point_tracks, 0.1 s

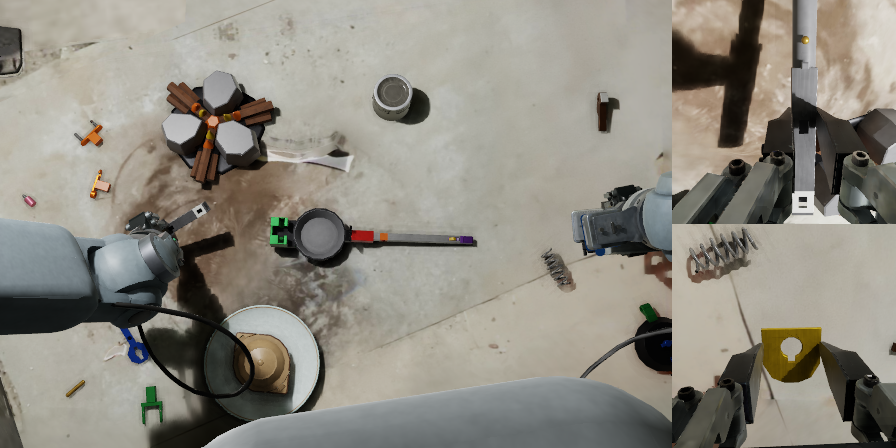R 391 -1 1118, 5 2 100, -16 -99 3, 39. L -250 9 1155, -4 -18 98, -53 -83 -18, 15. Camera 1204, 0 -20 -98
0: (635.0, 221.2, 0.998)
1: (610.8, 243.2, 1.117)
2: (603.8, 202.8, 1.118)
10: (152.6, 247.1, 1.038)
11: (161.4, 220.3, 1.152)
12: (174.6, 239.9, 1.159)

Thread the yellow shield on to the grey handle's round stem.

0: (626.0, 223.3, 0.989)
1: (599.8, 228.0, 1.109)
2: (595.5, 214.7, 1.109)
10: (167.7, 238.7, 1.033)
11: (175.8, 216.7, 1.149)
12: (185.1, 226.6, 1.153)
